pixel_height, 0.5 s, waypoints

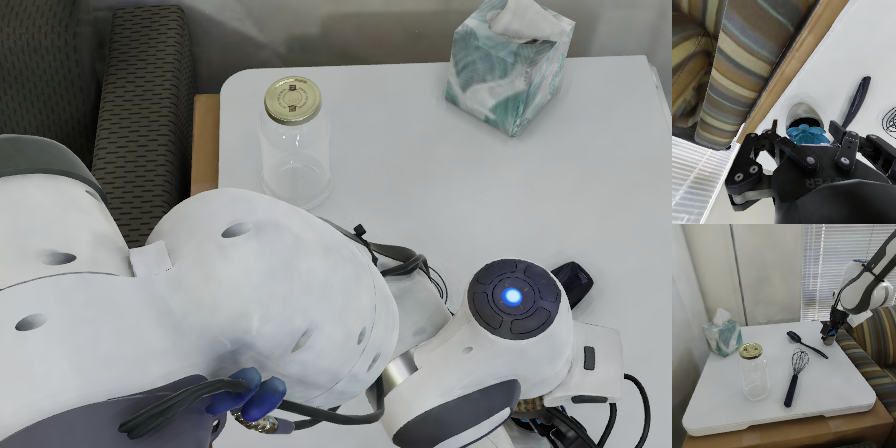R 206 963 423, 21 97 15, -59 1 81, 88. Camera 1002, 0 82 57, 100 0 0

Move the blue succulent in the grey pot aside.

R529413041500500500460
